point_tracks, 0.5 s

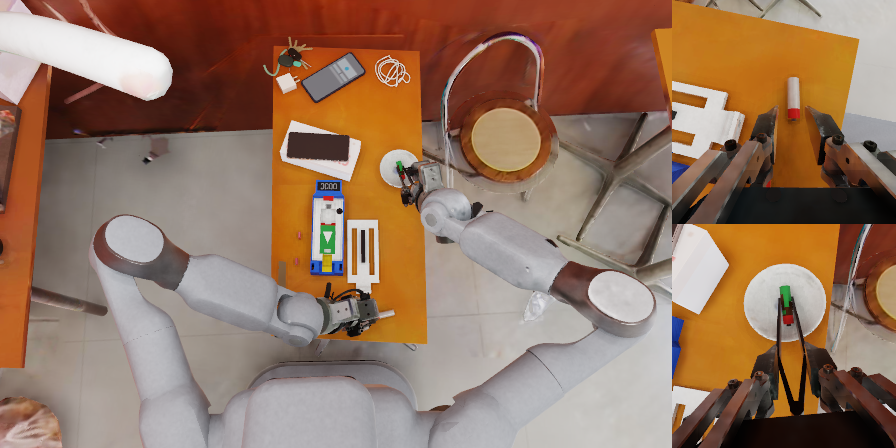R 184 -93 1387, -12 -23 97, 97 -25 6, 26. L 93 215 1329, 57 9 82, 21 95 -25, 26. Camera 1391, 0 -25 -97
0: (422.4, 195.7, 1.272)
1: (400.7, 189.1, 1.386)
2: (418.4, 184.6, 1.389)
10: (347.1, 316.0, 1.231)
11: (376.8, 323.0, 1.323)
12: (372.4, 304.2, 1.335)

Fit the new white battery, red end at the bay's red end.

0: (422.1, 195.8, 1.272)
1: (400.7, 189.2, 1.386)
2: (417.8, 184.9, 1.389)
10: (347.9, 316.5, 1.235)
11: (377.4, 323.6, 1.328)
12: (373.0, 304.5, 1.339)
